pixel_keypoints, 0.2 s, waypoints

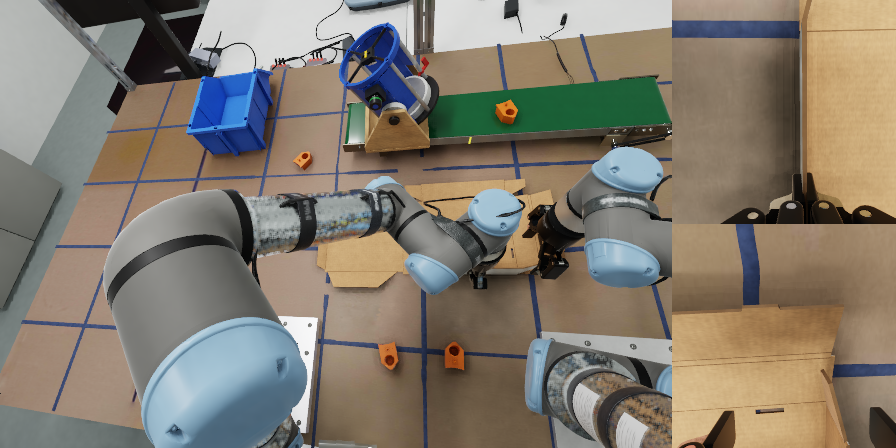R 439 70 774, 4 49 87, -8 87 -48, 88. L 318 108 803, 21 41 89, 6 -91 41, 4. Camera 859, -22 -41 -89

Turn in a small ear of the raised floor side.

R724516504691521503700586503 L643543500634564498635574501
